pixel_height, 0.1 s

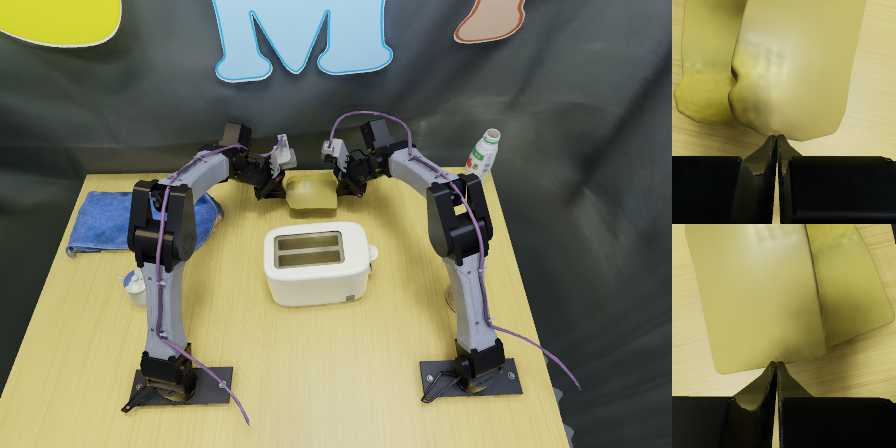R 7 852 641, -76 64 12, 18 3 98, 0. L -137 852 635, 76 63 17, 24 -3 -97, 0. Camera 923, 0 84 54, 100 0 0

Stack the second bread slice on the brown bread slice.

R337186083502497503500 L286188080501501497500
